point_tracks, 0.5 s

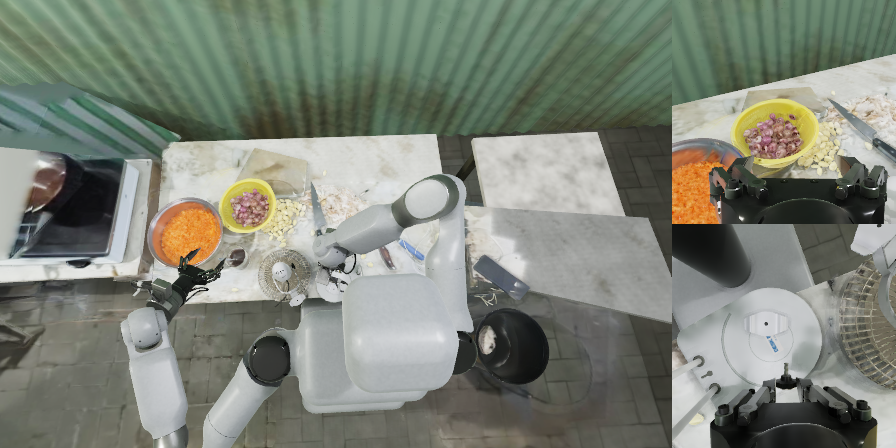R -12 167 1242, 2 31 95, -95 -28 11, 21. L -391 94 1062, 29 -56 78, 94 33 -11, 88. Camera 1308, -1 -31 -95
0: (331.7, 262.5, 1.128)
1: (338.0, 270.7, 1.240)
2: (327.3, 267.4, 1.244)
10: (188.6, 279.5, 0.969)
11: (227.9, 259.4, 1.056)
12: (197.4, 247.8, 1.068)

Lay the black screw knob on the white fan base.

0: (331.5, 266.5, 1.168)
1: (336.4, 273.7, 1.280)
2: (328.6, 271.3, 1.283)
